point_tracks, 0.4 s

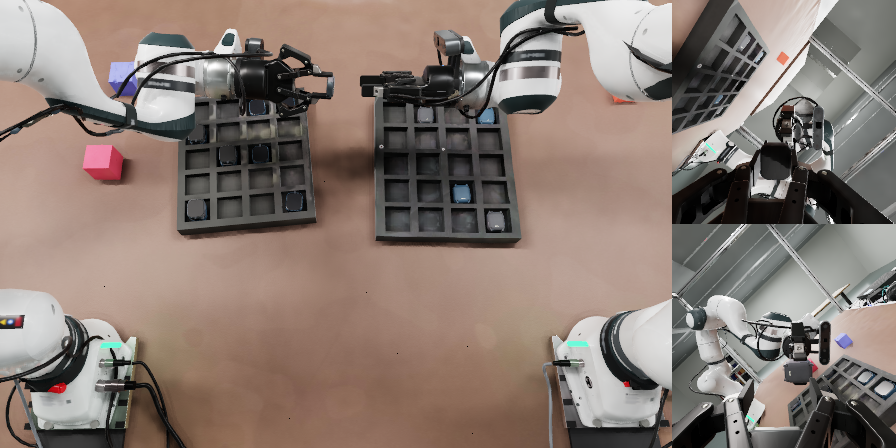R 52 -260 899, -100 0 0, 0 -49 87, 68. L -19 -268 926, 100 8 1, 7 -86 -51, 38. Camera 1028, -1 -34 -94
0: (427.5, 86.2, 0.899)
1: (364.8, 91.9, 0.860)
2: (362.6, 80.7, 0.937)
10: (264.6, 80.4, 0.925)
11: (327.3, 70.3, 0.911)
12: (325.4, 100.4, 0.940)

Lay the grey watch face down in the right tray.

0: (404.9, 82.2, 0.926)
1: (342.3, 85.6, 0.892)
2: (343.9, 75.0, 0.968)
10: (274.0, 78.3, 0.936)
11: (335.3, 75.2, 0.927)
12: (335.0, 85.9, 0.937)
